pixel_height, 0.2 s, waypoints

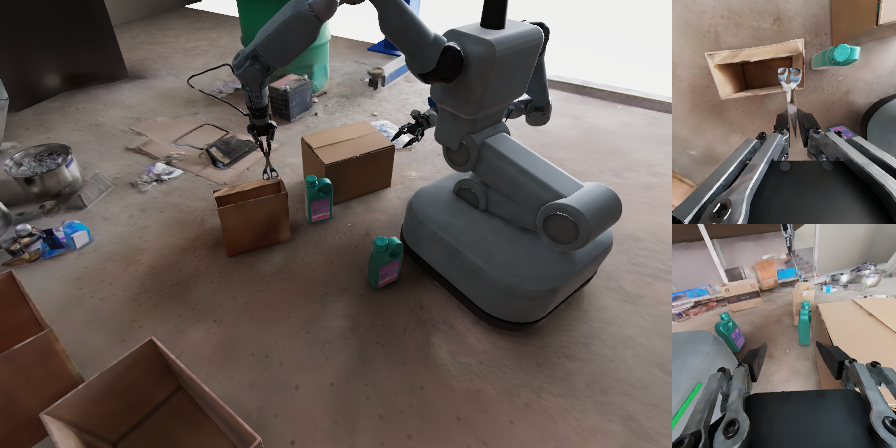R 261 807 1369, -77 30 -57, -57 8 82, 72. L -235 676 1074, 1 100 7, 96 -3 27, 12. Camera 1105, 0 68 73, 100 0 0

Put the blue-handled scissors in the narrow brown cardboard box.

R398143297500500500501 L254156430492489501488
